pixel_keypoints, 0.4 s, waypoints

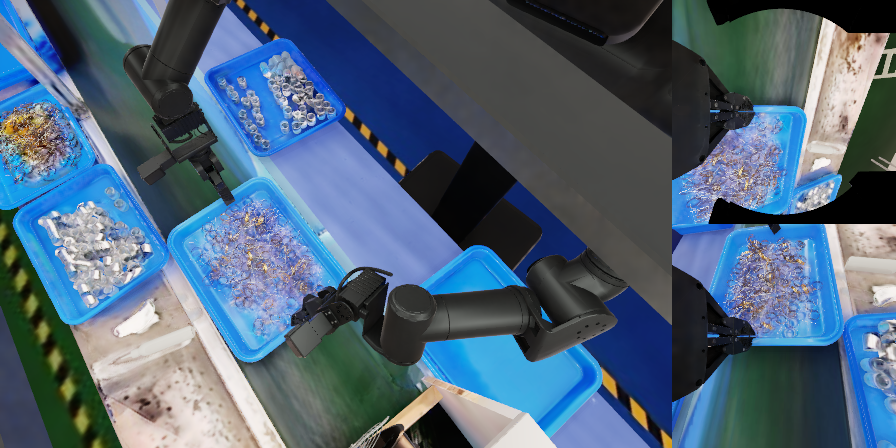R -278 -66 931, 18 60 78, -58 -58 57, 3. L -84 220 810, -53 40 75, -59 -81 2, 3. Camera 866, 0 -39 -92

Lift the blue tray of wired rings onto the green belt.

R373415513397471506390459517 L489632514457639513469661512
